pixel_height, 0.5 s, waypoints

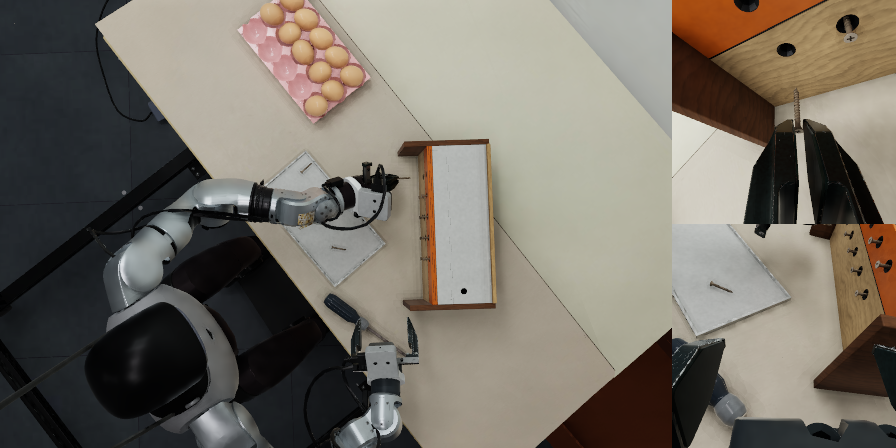R 85 1109 -136, 2 49 87, 99 -16 7, 82. L 107 1164 126, 83 47 31, 3 51 -86, 5. Camera 1221, 0 100 4, 100 0 0

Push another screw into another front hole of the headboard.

R384325113 L397178067502500497495
